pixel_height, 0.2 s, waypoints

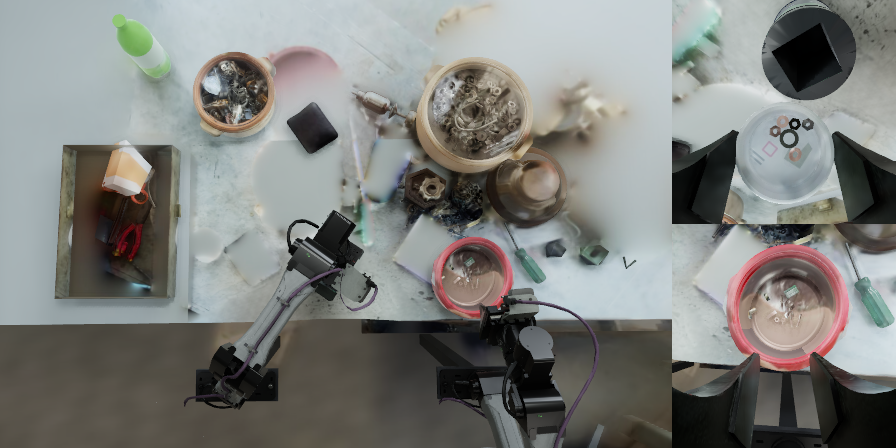R 341 1089 -85, -8 67 74, 100 2 9, 42. L -33 1150 26, 21 97 -8, -55 5 -84, 80. Camera 1306, 0 100 9, 100 0 0

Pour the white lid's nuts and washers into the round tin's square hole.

R494309214499501498501 L320263147495502505459
